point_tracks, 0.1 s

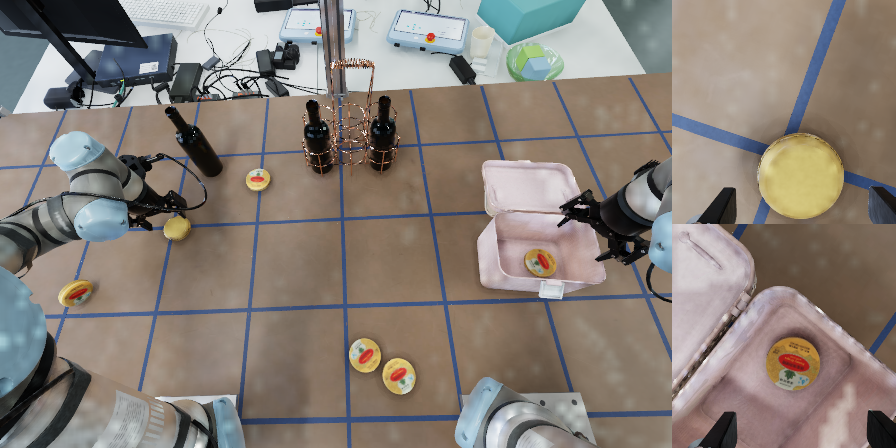R 500 35 641, 6 42 91, 56 74 -37, 88. L -451 -6 839, 5 41 91, 93 -35 11, 88. Camera 789, -5 -41 -91
0: (624.5, 215.4, 0.533)
1: (557.1, 221.8, 0.662)
2: (601.9, 261.5, 0.621)
10: (140.9, 200.6, 0.730)
11: (188.2, 214.9, 0.845)
12: (148.6, 229.0, 0.833)

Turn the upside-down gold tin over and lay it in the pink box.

0: (624.7, 215.2, 0.532)
1: (557.2, 221.7, 0.661)
2: (601.9, 261.3, 0.621)
10: (147.7, 205.5, 0.751)
11: (193.0, 219.0, 0.866)
12: (154.4, 232.8, 0.854)
